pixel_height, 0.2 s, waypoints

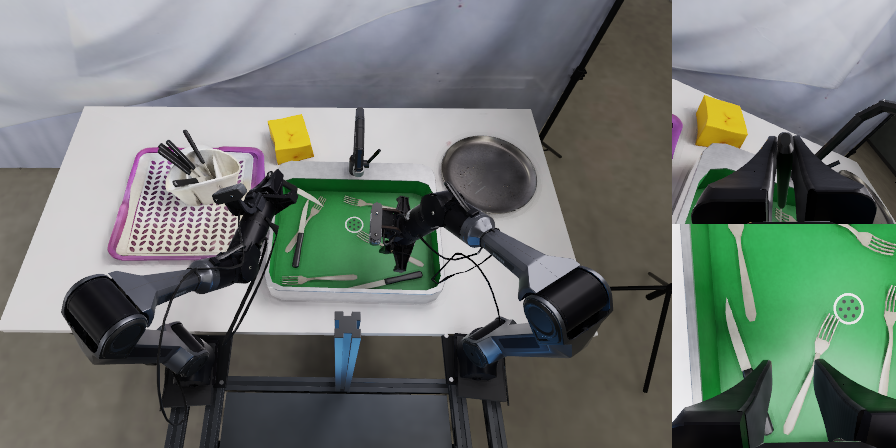R 110 838 399, -35 93 14, 10 -11 99, 31. L -133 733 503, 24 10 97, 82 -55 -15, 10. Camera 974, 0 88 47, 100 0 0

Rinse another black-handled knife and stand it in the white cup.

R392253107491486489501 L256165261505480507490
